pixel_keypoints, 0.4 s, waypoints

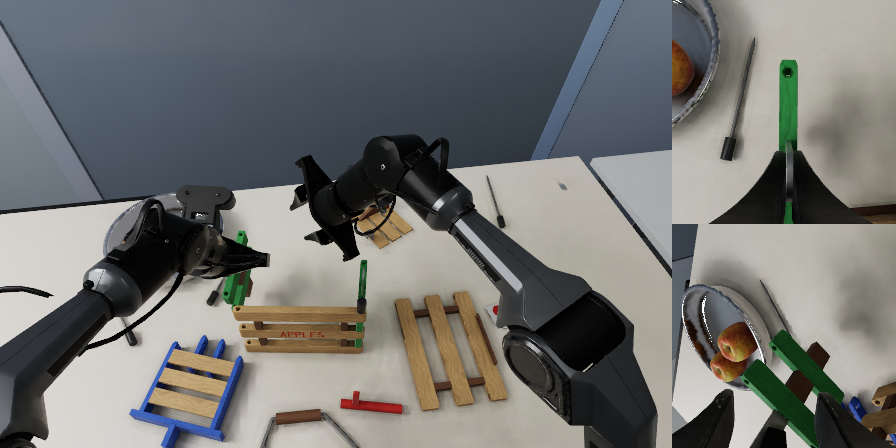R -50 -5 702, -54 25 80, 44 90 1, 43. L -173 55 705, 8 13 99, 99 6 -9, 3. Camera 746, 0 -65 -76

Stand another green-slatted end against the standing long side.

R511461500461467500479524500 L369553498399572496389570495
